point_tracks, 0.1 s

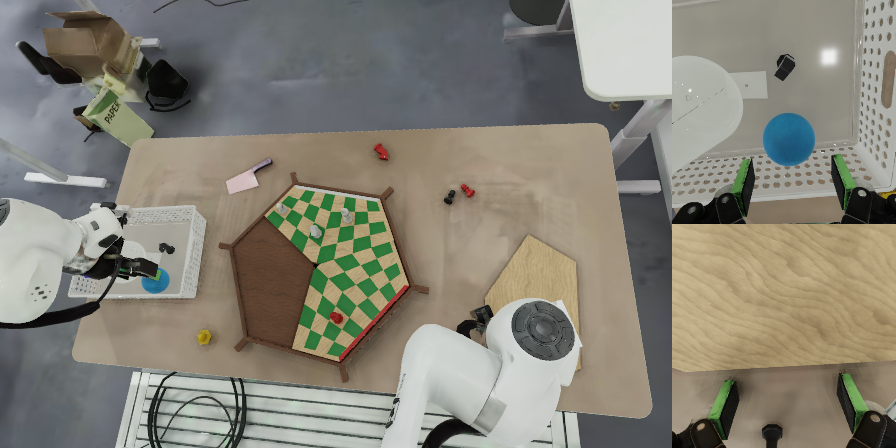R 303 243 773, 20 35 92, 36 84 -40, 82. L -428 113 881, 19 34 92, 98 1 -21, 67. Camera 853, -19 -34 -92
0: (504.0, 345.3, 0.663)
1: (479.2, 324.6, 0.794)
2: (506.6, 375.7, 0.753)
10: (102.1, 261.2, 0.771)
11: (159.4, 275.8, 0.872)
12: (124.9, 274.5, 0.891)

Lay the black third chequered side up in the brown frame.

0: (505.3, 344.1, 0.664)
1: (480.2, 323.7, 0.794)
2: (507.8, 374.6, 0.754)
10: (96.1, 259.4, 0.757)
11: (155.0, 274.7, 0.858)
12: (119.9, 273.4, 0.876)
